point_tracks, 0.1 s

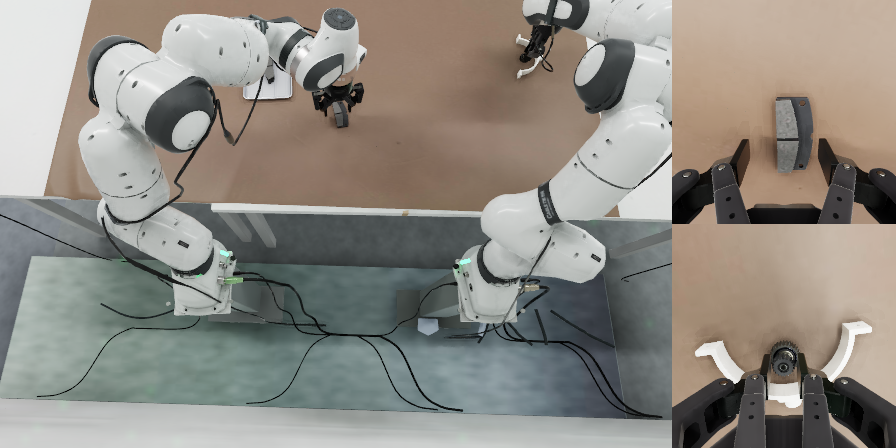R 592 -524 1247, -1 29 96, 25 -93 28, 26. L 4 -331 1187, -1 30 95, 98 -18 7, 68. Camera 1069, 1 -29 -96
0: (548.7, 23.7, 1.132)
1: (527.9, 59.4, 1.240)
2: (529.6, 47.3, 1.253)
10: (338.1, 85.3, 1.073)
11: (352.2, 108.5, 1.190)
12: (322.7, 113.3, 1.185)

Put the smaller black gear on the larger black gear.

0: (549.2, 23.0, 1.129)
1: (528.1, 60.1, 1.237)
2: (530.2, 45.5, 1.252)
10: (341.5, 87.9, 1.089)
11: (355.3, 109.8, 1.206)
12: (326.3, 115.3, 1.201)
